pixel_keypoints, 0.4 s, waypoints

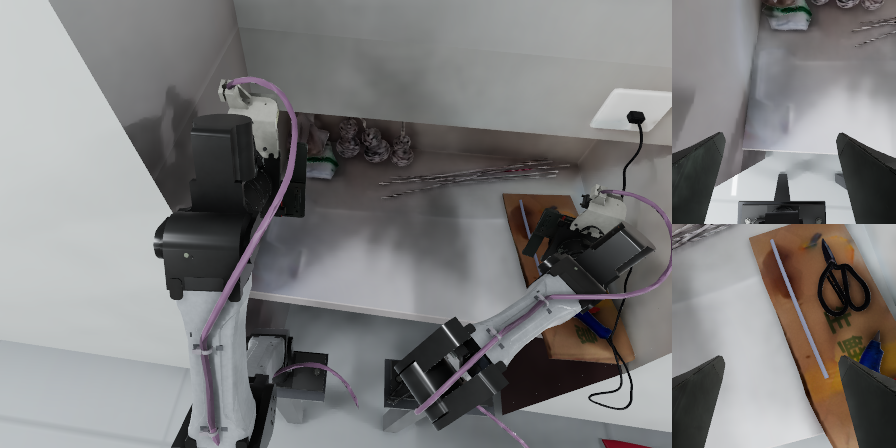R 440 37 791, 32 -45 84, 93 33 -18, 86. L -106 -60 602, 7 -45 89, 100 9 -3, 85. Camera 896, 2 -54 -84

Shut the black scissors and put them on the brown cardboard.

R730577497691512497748540497 L411493499467446500396437499
